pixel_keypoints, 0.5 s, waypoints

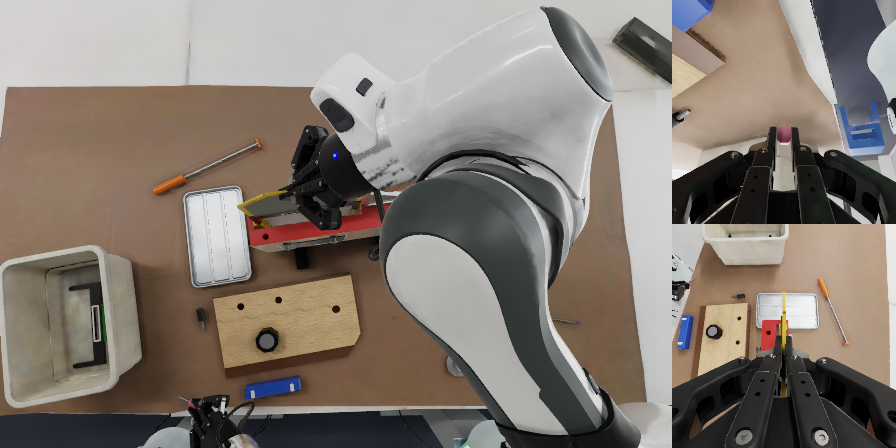R -62 -42 475, -62 19 76, -16 -98 12, 4. L -301 393 761, -67 -16 72, -37 92 -14, 15. Camera 885, 3 -13 -99

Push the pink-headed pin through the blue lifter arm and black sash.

R511411500455464500452443499 L384825492359779495362765492
